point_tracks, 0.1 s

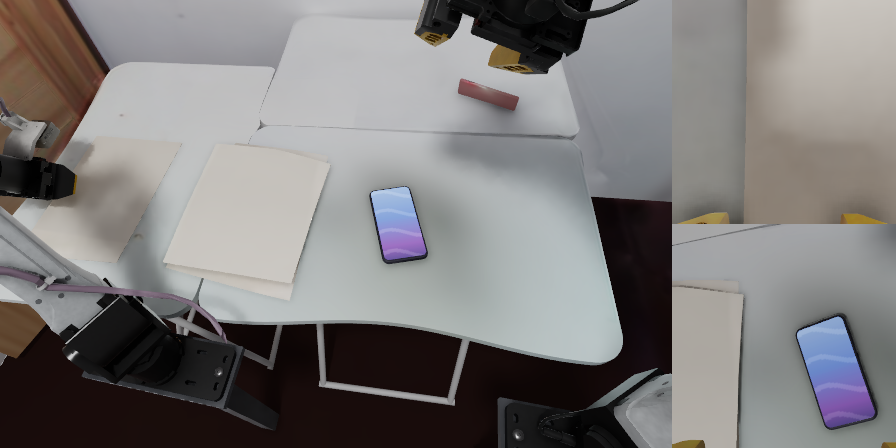R 120 -164 363, -12 2 99, 95 30 11, 52. L -501 -74 732, 18 5 98, 98 10 -18, 32. Camera 554, -8 -53 -84
0: (558.0, -50.4, 0.244)
1: (432.6, 28.6, 0.360)
2: (505.0, 56.2, 0.367)
10: (-5.9, 171.4, 0.614)
11: (73.3, 184.4, 0.727)
12: (48.9, 182.2, 0.737)

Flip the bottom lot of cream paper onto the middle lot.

0: (557.9, -50.3, 0.244)
1: (432.6, 28.7, 0.360)
2: (504.6, 56.2, 0.367)
10: (-7.3, 170.8, 0.614)
11: (72.1, 184.1, 0.727)
12: (47.6, 181.8, 0.737)
